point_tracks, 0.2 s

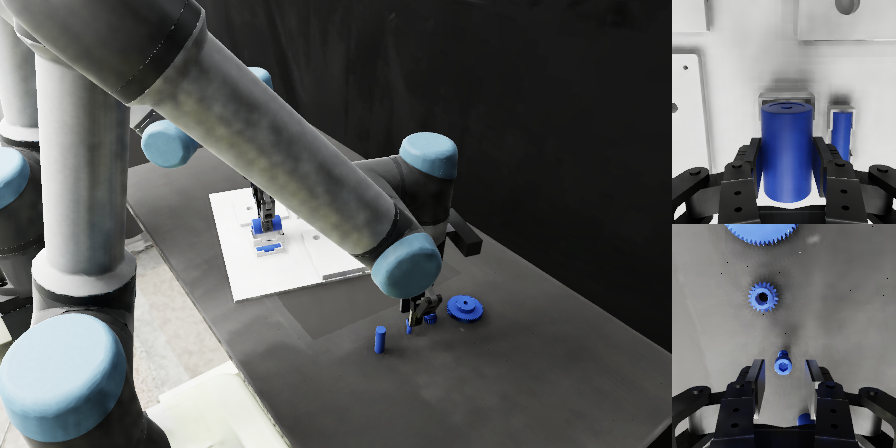R 124 141 851, 0 82 57, 31 54 -78, 27. L -145 -11 1058, 1 82 58, 31 55 -78, 31. Camera 660, 0 -82 -57
0: (418.2, 251.9, 0.782)
1: (405.6, 300.2, 0.869)
2: (417.7, 319.3, 0.833)
10: (259.6, 167.1, 0.988)
11: (267.6, 225.6, 1.038)
12: (262.6, 212.3, 1.077)

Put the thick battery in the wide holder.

0: (418.2, 251.9, 0.782)
1: (405.6, 300.2, 0.869)
2: (417.8, 319.2, 0.833)
10: (259.2, 168.4, 0.990)
11: (265.6, 222.7, 1.051)
12: (263.6, 217.3, 1.067)
